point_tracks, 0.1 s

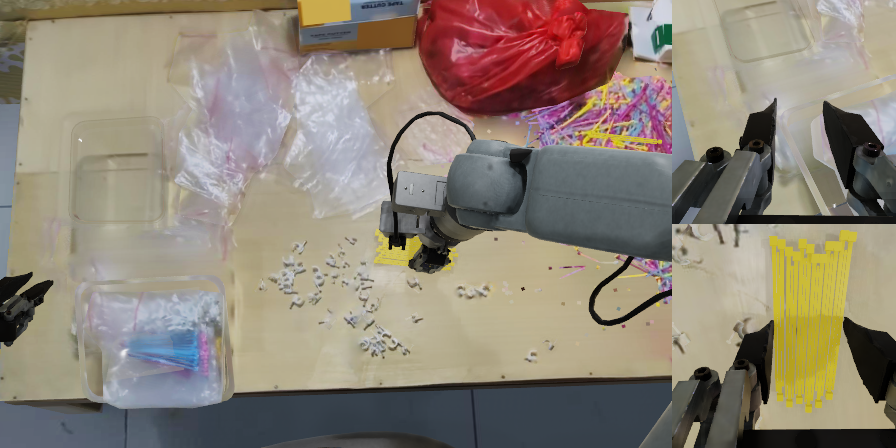R 111 36 1194, -20 27 94, 11 -95 29, 45. L -361 69 1006, 29 -32 90, 94 25 -21, 28. Camera 1178, 0 -29 -96
0: (440.1, 227.2, 1.081)
1: (411.8, 271.2, 1.185)
2: (415.4, 227.8, 1.204)
10: (-31.9, 324.1, 0.898)
11: (53.9, 287.0, 1.001)
12: (19.1, 276.4, 1.011)

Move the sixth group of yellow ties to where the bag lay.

0: (435.4, 230.1, 1.087)
1: (408.3, 271.6, 1.192)
2: (411.3, 232.5, 1.209)
10: (-31.9, 324.2, 0.898)
11: (53.6, 287.0, 1.001)
12: (19.2, 276.5, 1.011)
